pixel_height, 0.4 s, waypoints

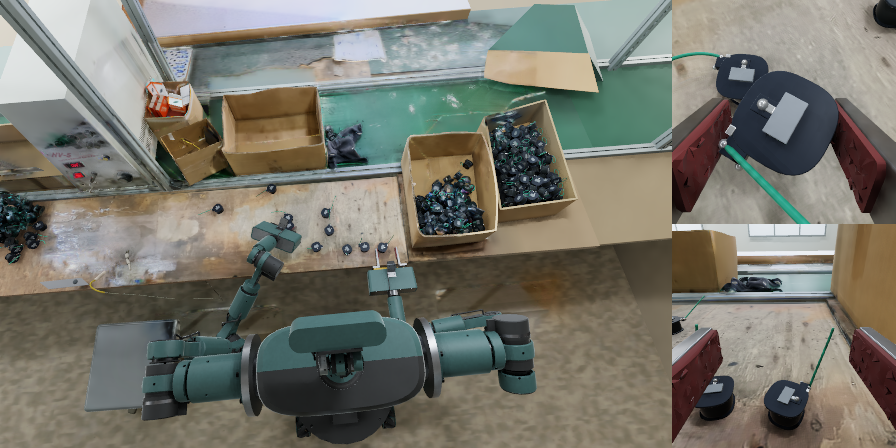R 157 1163 387, -9 10 99, 100 1 9, 58. L -193 1201 499, 23 74 63, 93 3 -37, 42. Camera 1257, -1 92 39, 100 1 0

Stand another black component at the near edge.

R387252094500501500499 L276254037499481498470
